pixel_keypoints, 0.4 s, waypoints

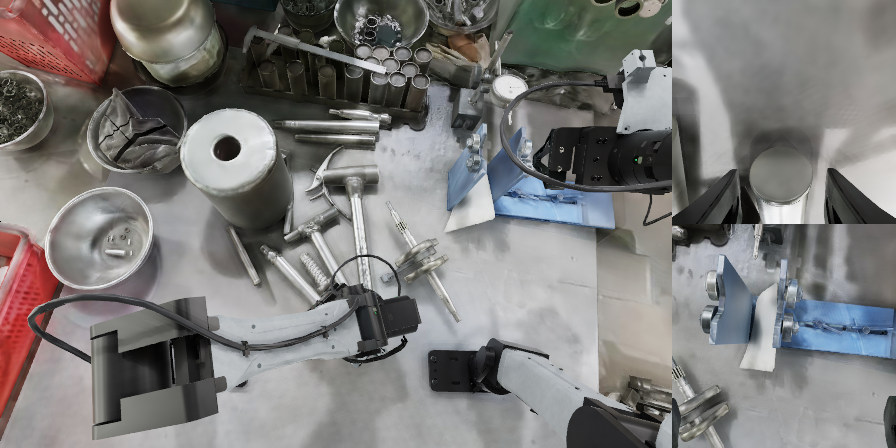R 309 -81 465, 0 -18 98, 100 1 1, 98. L -23 160 695, -24 6 97, -72 65 -22, 43. Camera 730, -1 -30 -95

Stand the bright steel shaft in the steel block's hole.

R824405500 L503644502476641502498611501
